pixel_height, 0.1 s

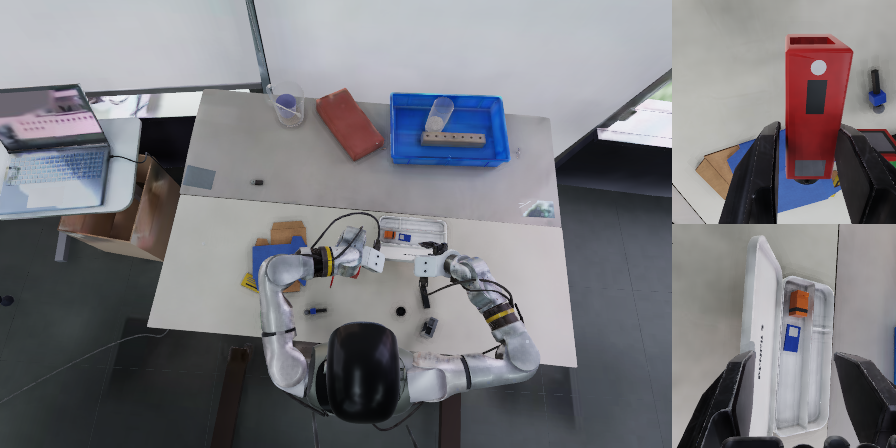R 234 950 243, -44 78 45, 0 -50 87, 43. L 30 952 209, -9 99 -9, -23 -11 -97, 26. Camera 1084, 1 95 32, 100 -1 0

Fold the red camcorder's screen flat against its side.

R417258152523488511505 L344267132500500500474
